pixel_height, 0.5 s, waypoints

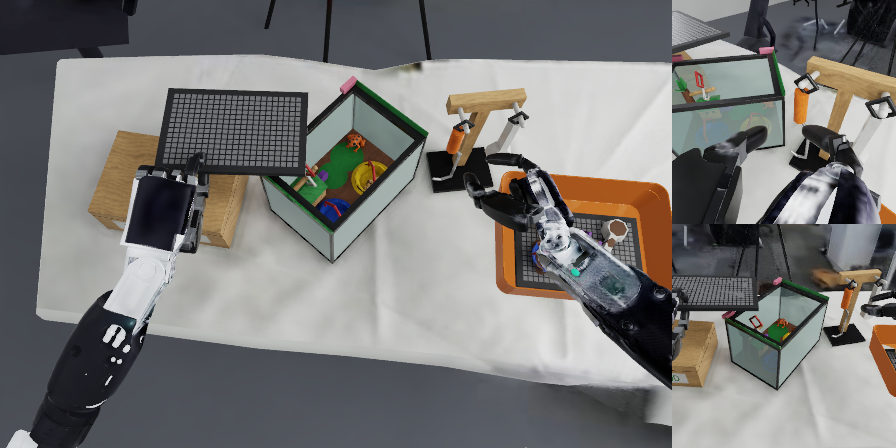R 188 595 313, -57 40 72, 78 1 62, 31, tips 20 -1 148, 13 52 147, 0 30 93, -13 21 91, -33 33 92. L -172 587 320, 48 26 84, 11 -96 24, 6, tips 17 20 145, 28 54 135, 28 31 78, 40 30 74, 52 31 72. Camera 770, 0 93 37, 100 0 0

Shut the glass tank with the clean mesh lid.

R480169174500500500506t500501500i500499500 L273146219504501496494t500500500i500500500
